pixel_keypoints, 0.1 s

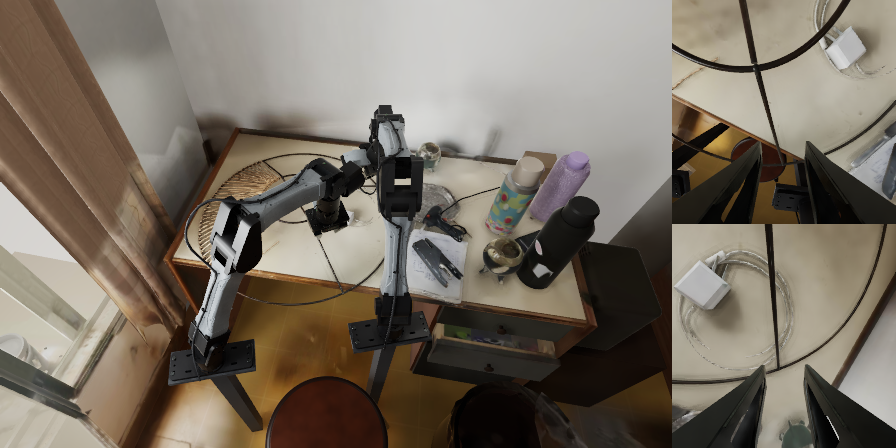R 91 -167 1231, -28 38 88, -32 -90 29, 41. L -27 21 1064, -5 50 86, 93 -29 23, 45. Camera 969, 0 -63 -78

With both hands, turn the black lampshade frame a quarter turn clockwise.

R539400517529442513523422513 L488478510496507511473520504
